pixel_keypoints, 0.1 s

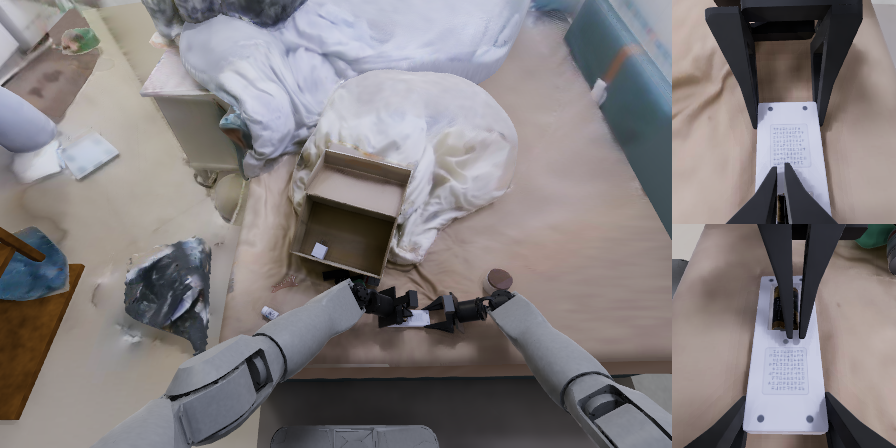R 265 274 967, -85 29 44, -1 -85 53, 45. L 209 260 957, 79 35 50, -4 85 -53, 4. Base. Camera 976, 0 -54 -84

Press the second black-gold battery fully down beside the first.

R632629500592654503588627497 L538624515571642505571630505 B500500500
